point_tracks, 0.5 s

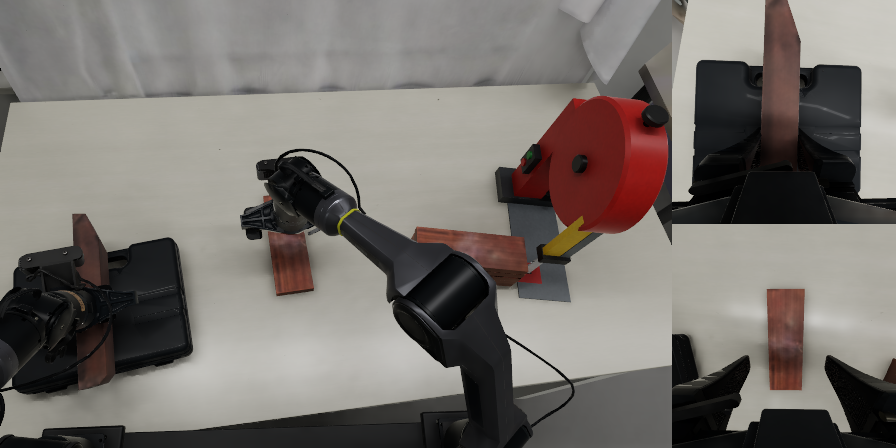R -83 5 856, -12 27 96, 98 -13 16, 99. L -391 130 764, -20 10 97, 96 -18 21, 40. Camera 869, 10 -44 -89
0: (291.9, 206.3, 0.741)
1: (256.2, 230.8, 0.846)
2: (322.3, 222.4, 0.865)
10: (65.1, 310.9, 0.647)
11: (111.6, 301.3, 0.770)
12: (71.6, 309.4, 0.758)

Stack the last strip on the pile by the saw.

0: (289.8, 213.9, 0.784)
1: (256.2, 237.8, 0.888)
2: (319.3, 229.5, 0.907)
10: (65.0, 311.4, 0.648)
11: (126.0, 298.9, 0.776)
12: (55.7, 313.6, 0.753)
